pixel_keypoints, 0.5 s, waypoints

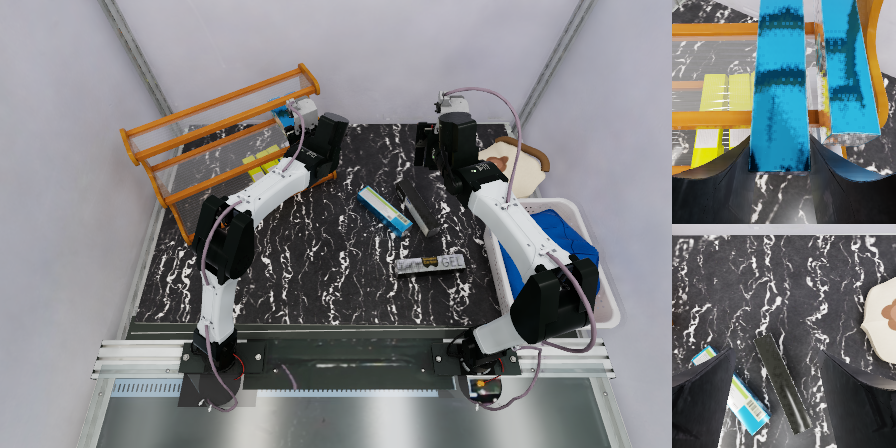R 233 -180 891, 0 -55 83, 100 -1 -1, 67. L -98 -217 982, -45 -55 70, 88 -43 22, 37. Camera 941, -2 -51 -86

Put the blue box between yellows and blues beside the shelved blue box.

R608421500577390500616389500 L482398532473365529458375533
